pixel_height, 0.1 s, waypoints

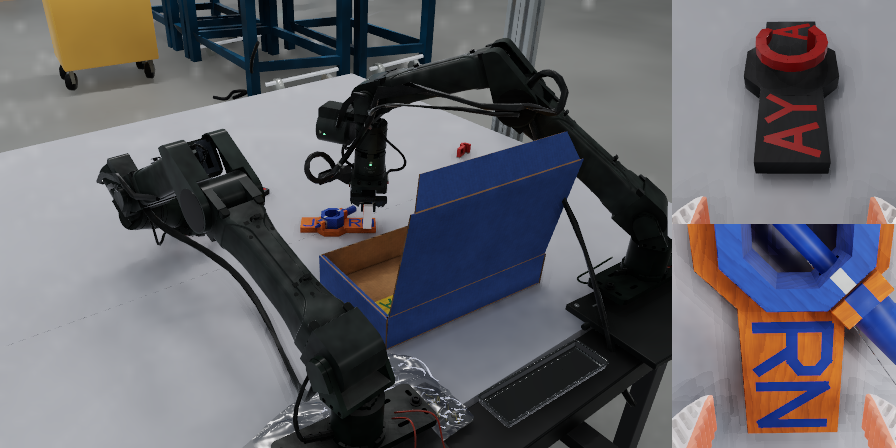R 58 595 1033, -2 100 0, 4 0 100, 60. L -258 590 1043, 47 42 78, 85 1 -52, 63. Camera 625, 0 51 86, 100 0 0

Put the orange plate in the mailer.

R370222014500499497501 L205211035500500500499
